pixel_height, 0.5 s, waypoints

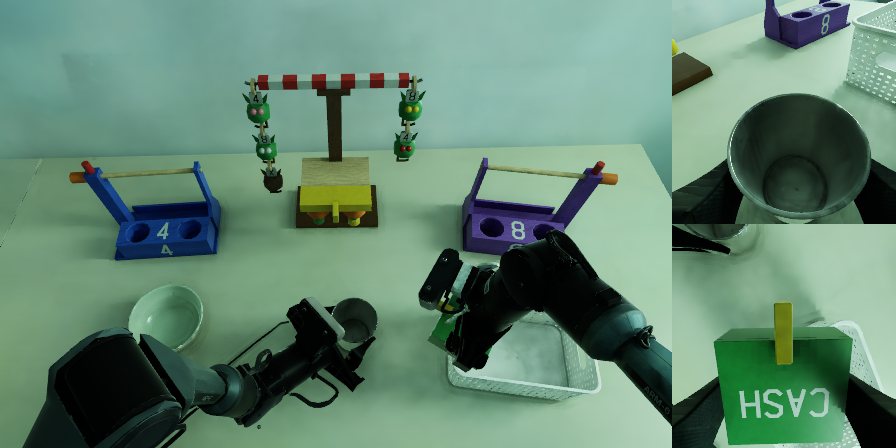R 183 617 238, -8 99 11, 54 -5 84, 84. L 15 718 276, 67 44 60, 66 2 -75, 71. Camera 766, -1 83 56, 100 2 0

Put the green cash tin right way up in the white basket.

R504326148498550501484 L353329046499501500529
